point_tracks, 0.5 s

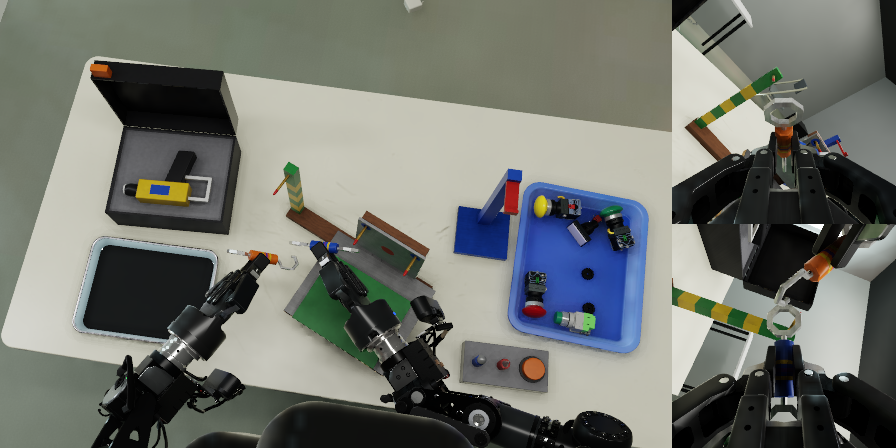R -21 43 1008, -55 -78 30, -30 -14 -94, 16. L -119 59 994, 61 -73 32, 46 -1 -89, 16. Camera 1154, 0 -31 -95
0: (365.6, 315.2, 0.973)
1: (326.0, 252.7, 1.025)
2: (318.6, 250.4, 0.991)
10: (205.7, 323.2, 0.955)
11: (262.5, 263.1, 0.978)
12: (254.3, 262.1, 1.009)

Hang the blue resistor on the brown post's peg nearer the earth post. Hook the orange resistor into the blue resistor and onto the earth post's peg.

0: (374.2, 302.9, 0.982)
1: (333.2, 240.9, 1.027)
2: (329.3, 239.4, 1.008)
10: (218.6, 314.1, 0.964)
11: (272.7, 254.6, 0.994)
12: (267.9, 254.1, 1.012)
